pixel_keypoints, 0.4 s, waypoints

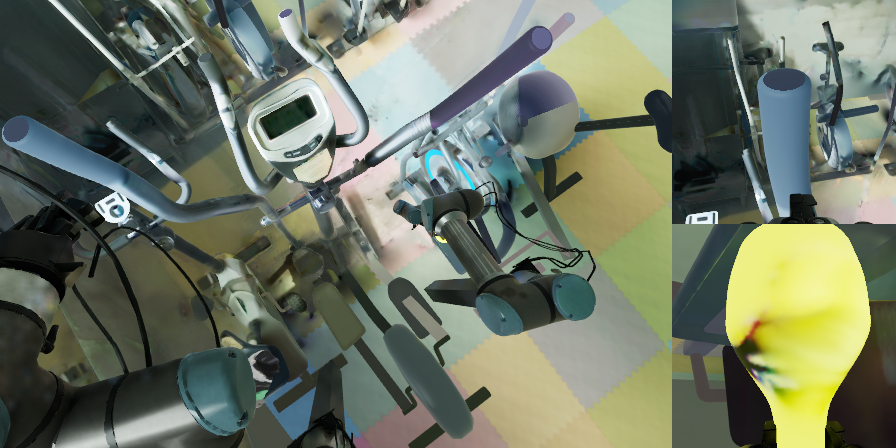R 586 34 1747, 89 39 23, 37 -92 13, 31. L -362 -30 450, -31 -57 76, 91 -40 7, 0. Camera 2074, 0 -19 -98

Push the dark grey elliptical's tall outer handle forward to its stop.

R593497501611514502612508499 L198553499239462499224471499
